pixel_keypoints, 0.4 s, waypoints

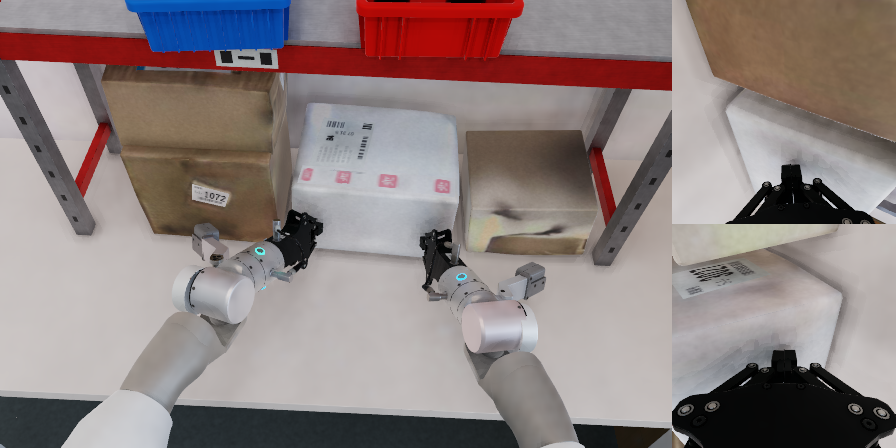R 141 28 992, -21 -39 90, -4 92 39, 0. L -29 5 990, 48 -32 82, 4 -93 -38, 0. Camera 868, 0 -61 -79

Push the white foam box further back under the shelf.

R617562510591504509589521509 L441529509484482508483499508
